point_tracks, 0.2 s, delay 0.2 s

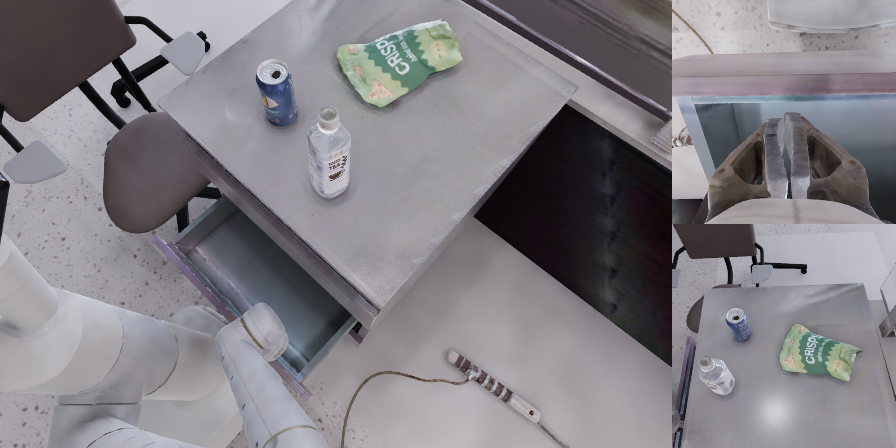R -145 295 1018, 4 32 95, -71 -65 25, 0. Camera 676, 0 -36 -93
0: (268.4, 339.2, 0.904)
1: (280.8, 344.4, 1.015)
2: (275.4, 338.7, 1.020)

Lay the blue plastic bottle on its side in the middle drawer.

0: (268.3, 300.2, 0.832)
1: (283.6, 309.9, 0.944)
2: (273.4, 300.2, 0.951)
